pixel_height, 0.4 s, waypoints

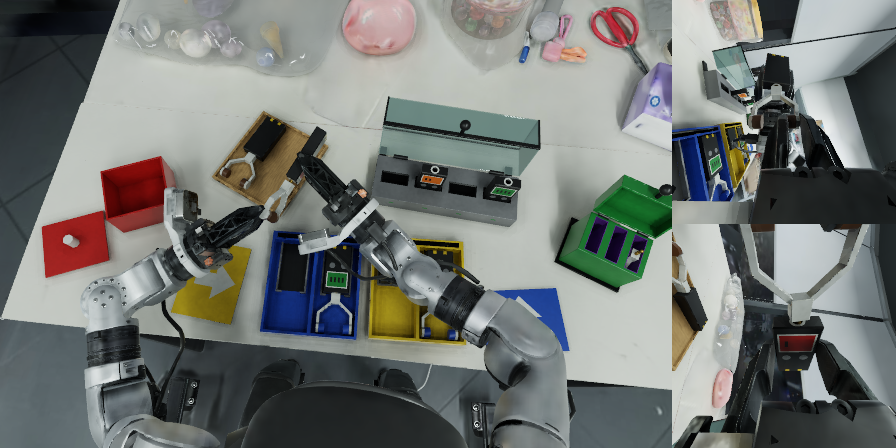R -41 524 281, -69 -25 67, 3 -95 -32, 40. L -100 527 209, 85 -24 48, -13 -96 -24, 12. Camera 692, 0 94 35, 100 0 0

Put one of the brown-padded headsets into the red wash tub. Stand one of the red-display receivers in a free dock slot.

R307160170501501500489 L252224160500500500488
